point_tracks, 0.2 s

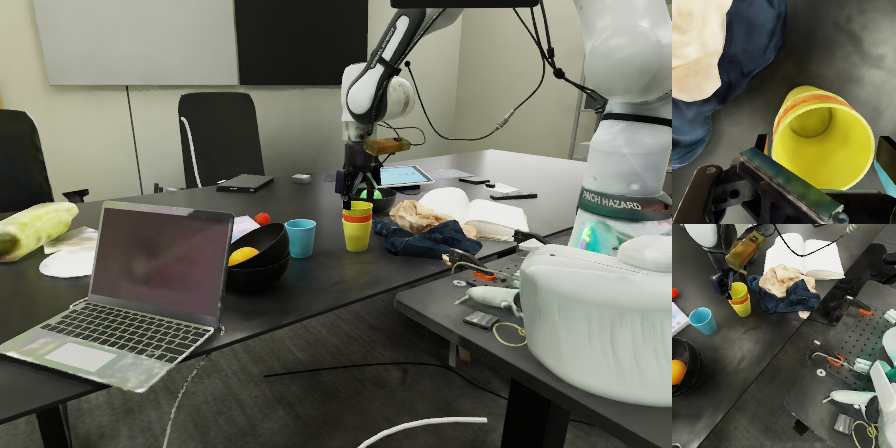R 58 -46 1127, 0 95 30, -69 22 -69, 88. Camera 418, 0 -95 -30
0: (359.0, 160.6, 1.090)
1: (371.4, 202.6, 1.164)
2: (344.5, 210.6, 1.089)

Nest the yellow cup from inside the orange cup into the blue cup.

0: (358.9, 160.6, 1.090)
1: (366.7, 204.0, 1.150)
2: (349.6, 209.1, 1.103)
